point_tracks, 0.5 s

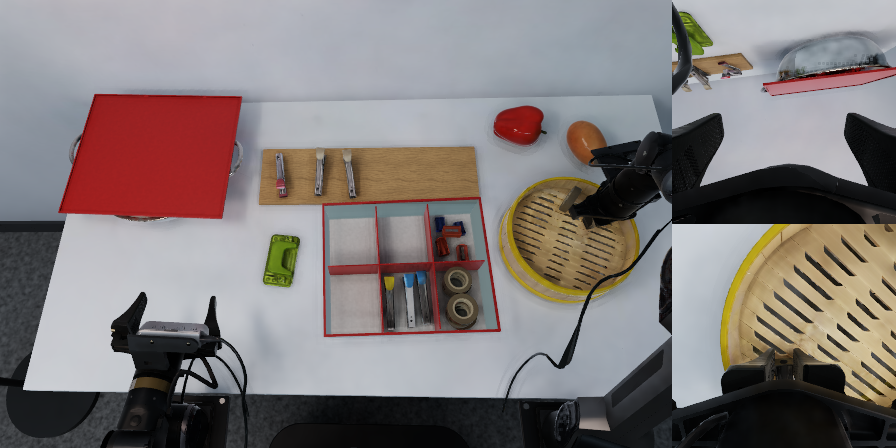R 465 -8 858, 5 38 92, -98 21 -3, 19. L -243 122 733, 1 -71 70, -100 -6 -5, 100. Camera 854, -5 -38 -92
0: (629.6, 189.5, 0.748)
1: (605.6, 217.5, 0.859)
2: (585.0, 222.0, 0.858)
10: (155.9, 377.3, 0.649)
11: (137.7, 301.7, 0.730)
12: (216.9, 305.9, 0.735)

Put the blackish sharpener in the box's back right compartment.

0: (644.7, 178.1, 0.698)
1: (612.2, 208.5, 0.810)
2: (600.8, 210.9, 0.810)
